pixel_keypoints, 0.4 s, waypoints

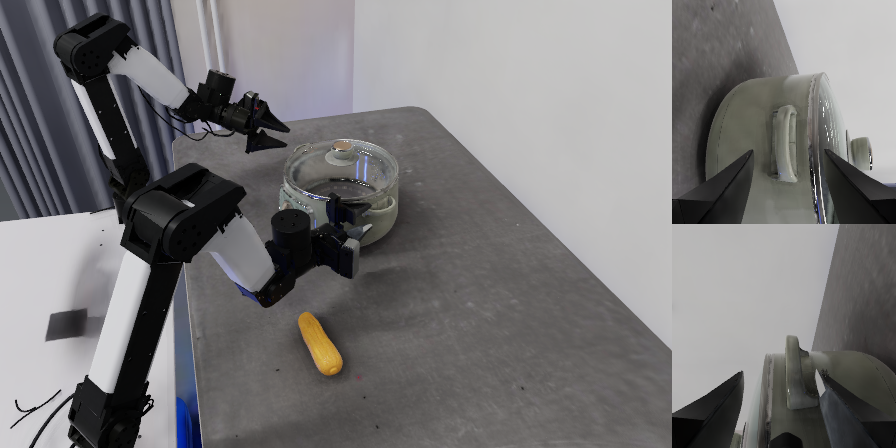R 54 -13 946, 73 -41 54, 0 79 61, 45. L -121 -199 1171, 93 36 -2, 21 -59 -78, 44. Camera 692, 0 -79 -61

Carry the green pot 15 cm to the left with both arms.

R507515538551456541550493536 L416356497467369504463396499
